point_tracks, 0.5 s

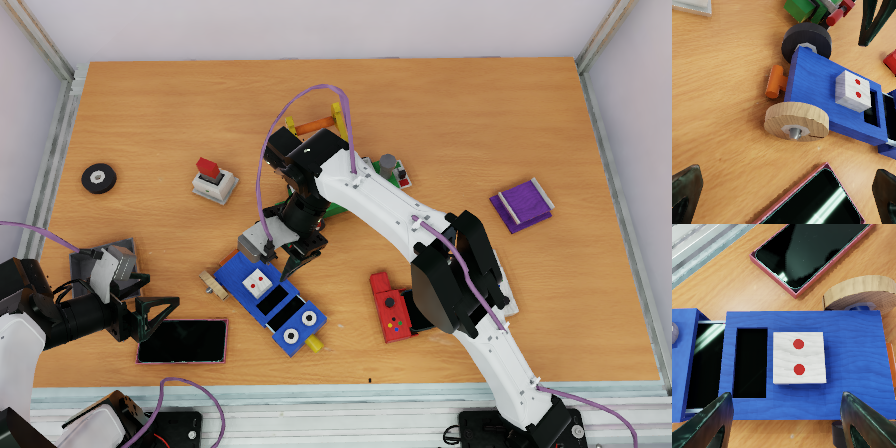R -105 68 807, -47 74 48, -71 -64 29, 55. L -289 109 781, 66 -21 72, 74 34 -59, 88. Camera 863, 1 -40 -92
0: (305.2, 210.4, 0.749)
1: (288.8, 279.6, 0.796)
2: (258.4, 249.7, 0.817)
10: (79.8, 317.1, 0.695)
11: (175.5, 305.7, 0.749)
12: (140.5, 277.8, 0.813)

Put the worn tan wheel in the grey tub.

0: (301.7, 211.5, 0.762)
1: (283.4, 280.4, 0.804)
2: (253.2, 250.4, 0.825)
10: (79.6, 317.1, 0.695)
11: (175.2, 305.6, 0.749)
12: (140.4, 277.8, 0.812)
